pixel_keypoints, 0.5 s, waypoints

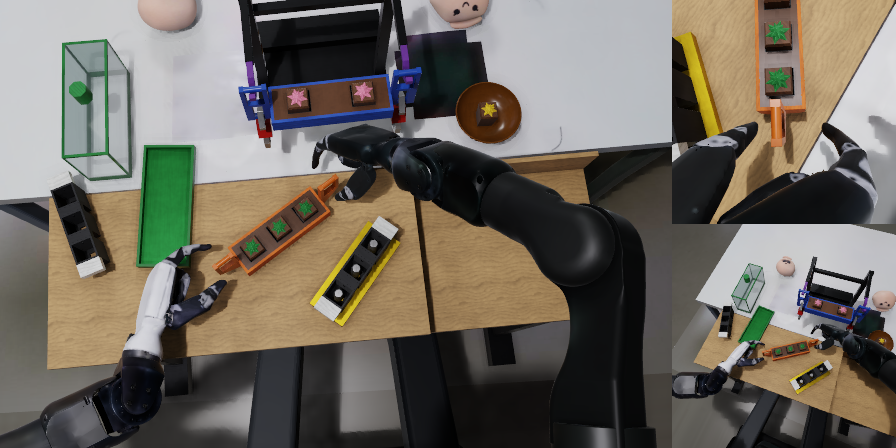R -11 -63 985, -38 53 76, -58 -77 25, 54, tips -3 87 170, -5 158 186, -15 93 120, -33 96 122, -55 97 120. L -182 65 960, 82 -25 52, -38 -91 17, 48, tips -1 102 160, -1 173 167, 8 104 106, 27 105 107, 46 109 109. Camera 1014, 0 -23 -97

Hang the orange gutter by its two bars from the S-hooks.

R522379536508480533478422534t500501500i500500500m500500500 L316597531384534528399591529t500500500
